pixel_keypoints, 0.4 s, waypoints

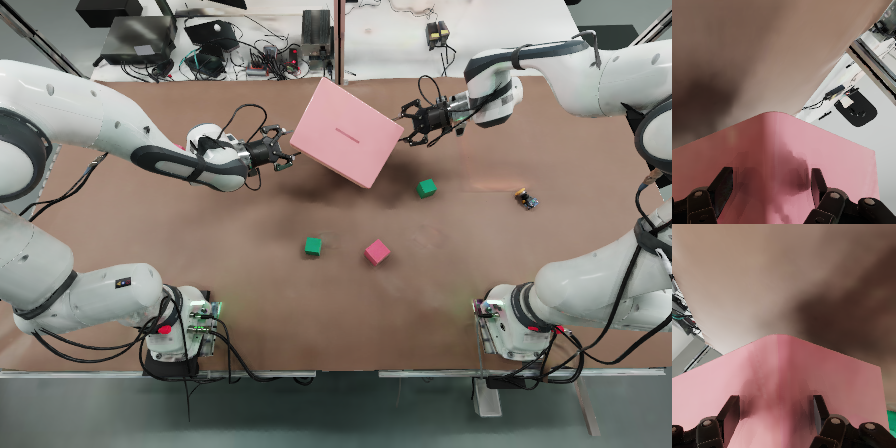R 202 -316 911, -87 15 48, 30 92 25, 62. L -138 -274 899, 77 -40 51, -30 -92 -26, 67. Camera 935, -1 -35 -94

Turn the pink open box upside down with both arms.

R578353548543366549548388521 L442392533473377545477399515
